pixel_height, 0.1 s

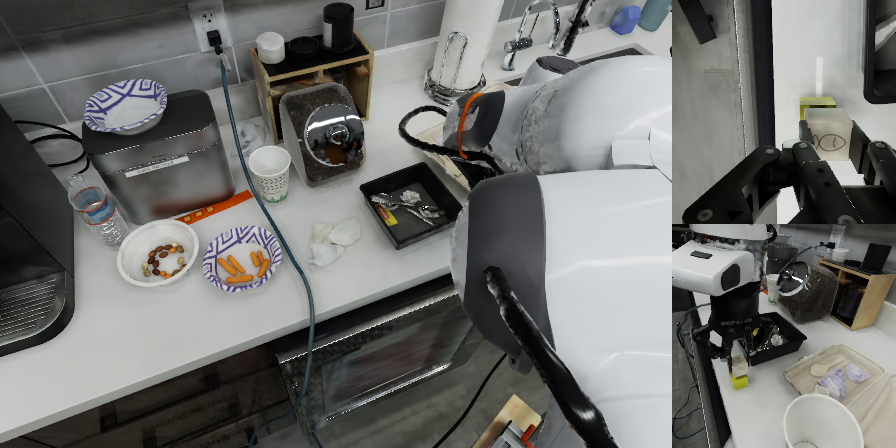R 307 695 532, -2 100 -2, -36 1 93, 30. Camera 759, 0 80 60, 100 0 0

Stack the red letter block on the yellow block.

R487220058503496497470
